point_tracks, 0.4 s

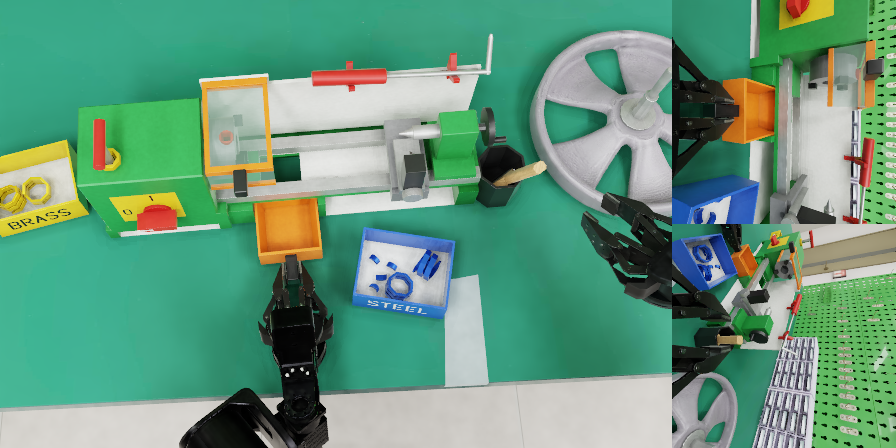R 311 -11 961, -62 -61 48, 77 -60 22, 29. L -58 69 1105, -10 -78 62, 99 -10 3, 16. Camera 1089, 0 -35 -94
0: (686.6, 281.0, 0.903)
1: (586.8, 227.4, 0.955)
2: (616.0, 202.1, 0.966)
10: (299.0, 353.4, 1.031)
11: (306.1, 274.0, 1.106)
12: (279.5, 276.7, 1.104)

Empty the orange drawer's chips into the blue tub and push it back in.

0: (686.5, 280.9, 0.903)
1: (586.0, 227.9, 0.955)
2: (616.7, 201.4, 0.966)
10: (296.1, 326.5, 1.043)
11: (297.2, 250.6, 1.118)
12: (282.6, 252.1, 1.118)
